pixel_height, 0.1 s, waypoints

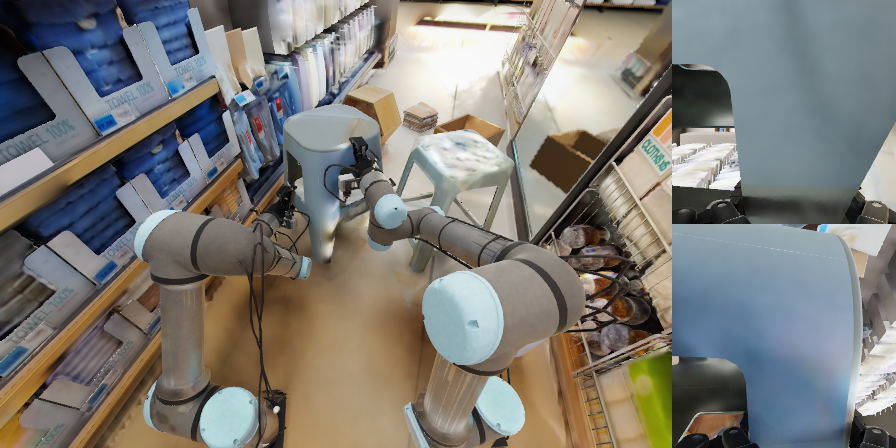R 49 471 763, -27 1 96, -2 -100 0, 71. L -165 704 812, 39 12 91, -3 99 -12, 76. Camera 969, 0 73 68, 100 1 0

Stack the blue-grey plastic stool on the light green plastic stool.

R350132567500498502459 L293183335500498503460
